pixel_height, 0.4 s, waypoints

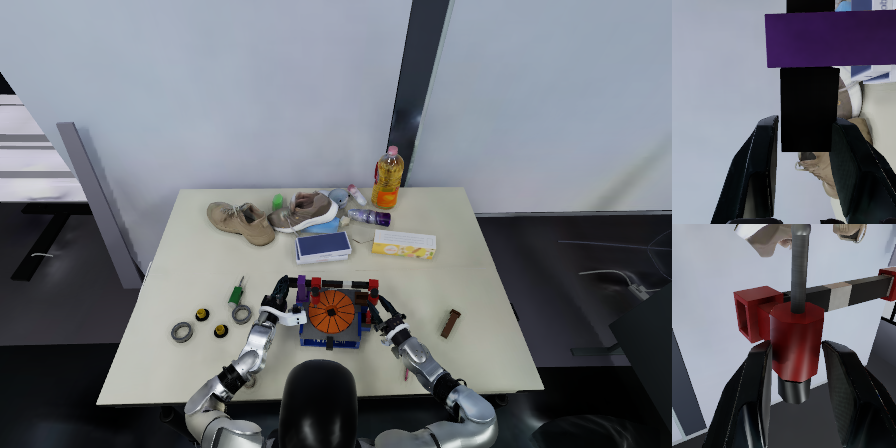R 130 820 448, -48 1 88, -88 1 -48, 27. L -109 827 502, 30 0 96, -1 100 0, 26. Camera 987, 2 75 66, 100 -3 0

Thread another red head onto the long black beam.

R375300167500500500519 L287283160500501500474
